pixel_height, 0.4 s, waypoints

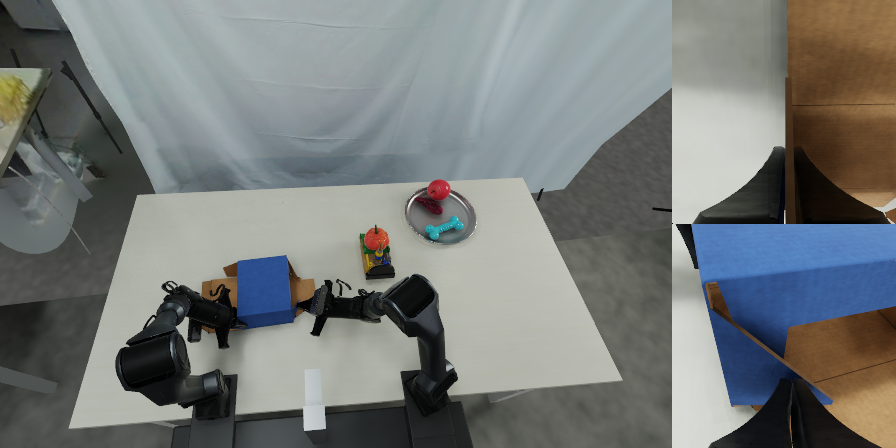R -74 1003 379, -85 48 20, 23 -1 97, 0. L -241 1001 324, 50 87 5, -15 3 99, 3. Camera 1054, 2 83 56, 100 -3 0

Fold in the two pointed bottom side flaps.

R297305043498499498540 L242324053500501500497
